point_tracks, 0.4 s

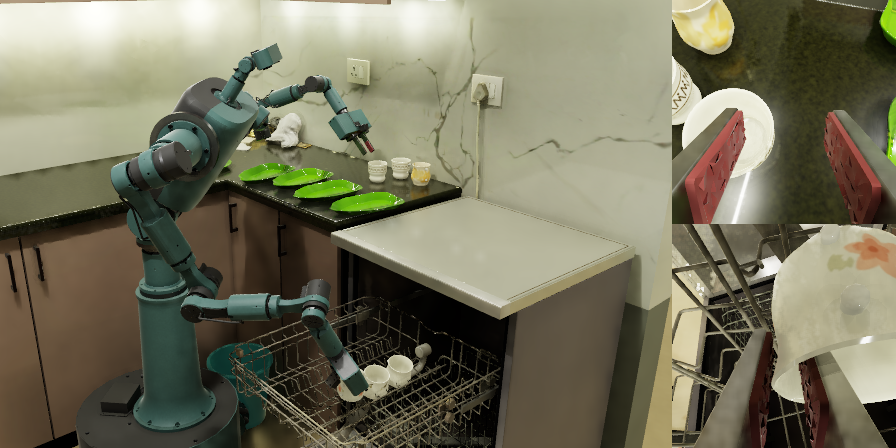R 51 390 1626, 36 67 65, -45 -49 75, 11. L 107 -255 2313, 53 84 -12, -61 28 -74, 35. Camera 671, 0 -94 -34
0: (339.5, 358.7, 1.548)
1: (360.1, 390.1, 1.614)
2: (354.1, 381.6, 1.637)
10: (348.4, 121.1, 2.328)
11: (362.5, 151.3, 2.293)
12: (371.7, 148.1, 2.334)

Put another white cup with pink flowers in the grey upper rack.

0: (339.5, 358.7, 1.548)
1: (359.1, 388.6, 1.618)
2: (355.2, 383.1, 1.633)
10: (349.1, 121.2, 2.340)
11: (363.6, 151.2, 2.306)
12: (372.5, 148.0, 2.348)
